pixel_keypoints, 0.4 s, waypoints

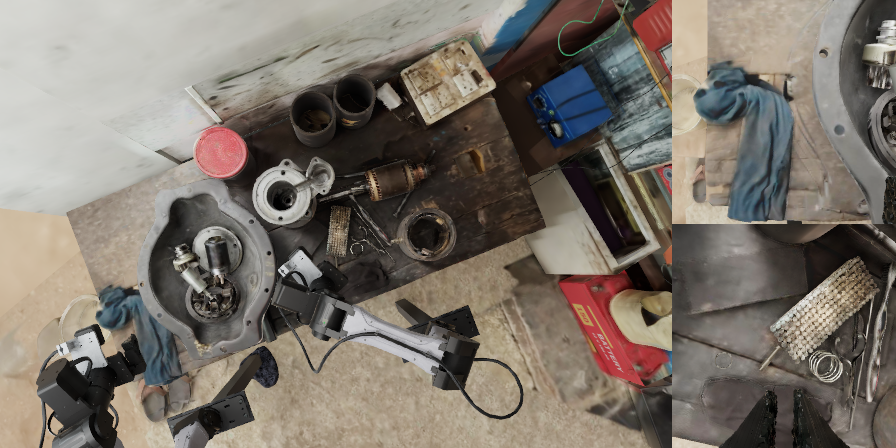R -33 104 1221, -4 -37 93, 70 -68 -23, 10. L -451 249 1072, -17 -40 90, 94 -34 2, 93. Camera 1404, 0 -5 -100

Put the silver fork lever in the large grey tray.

R514591526506567526517551526 L263745500303671500251698500
